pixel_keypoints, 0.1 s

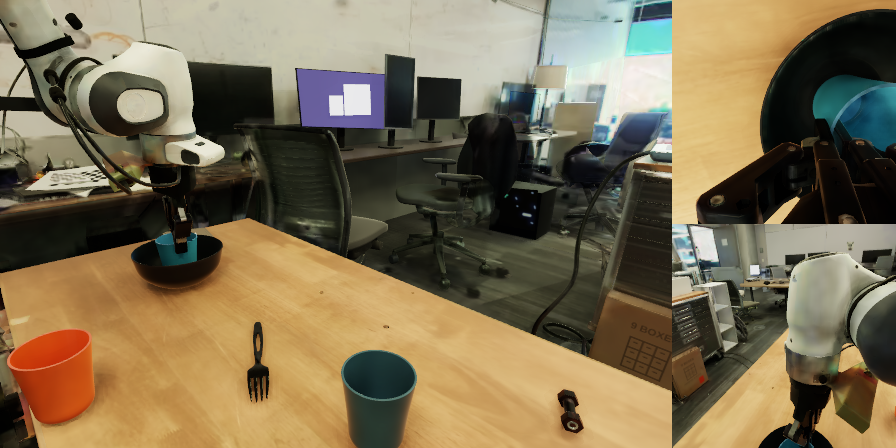R -295 41 732, -7 91 40, -53 -38 76, 3. Camera 351, 1 -95 -31

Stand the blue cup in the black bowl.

R339443498346535502344530496
